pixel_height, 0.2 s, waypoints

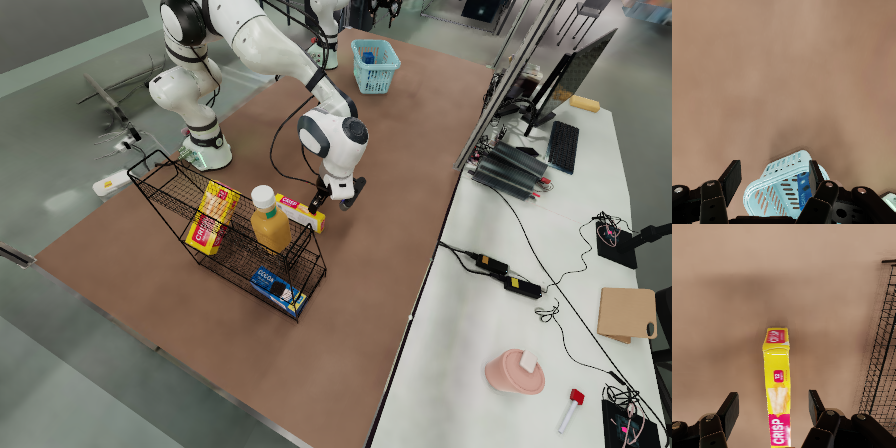R -13 720 580, -24 96 15, -46 2 -89, 68. L 230 455 1380, 3 100 2, -96 3 28, 69. Camera 871, 6 82 57, 100 -7 0

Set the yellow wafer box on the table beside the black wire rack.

R317196193500500503501 L382024415500500500499
